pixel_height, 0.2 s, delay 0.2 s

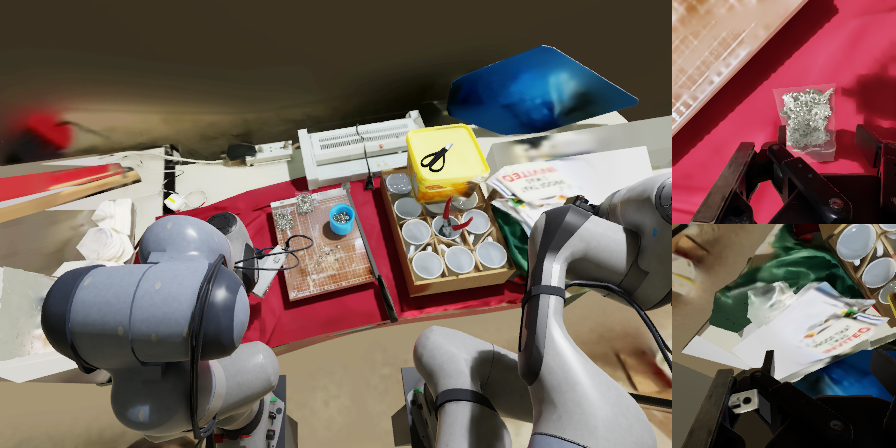R 503 677 396, 30 86 41, -82 1 57, 88. L -252 1054 431, 0 100 1, -45 1 -89, 68. Camera 1096, -1 86 51, 100 1 0

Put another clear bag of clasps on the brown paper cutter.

L255283032499500500501
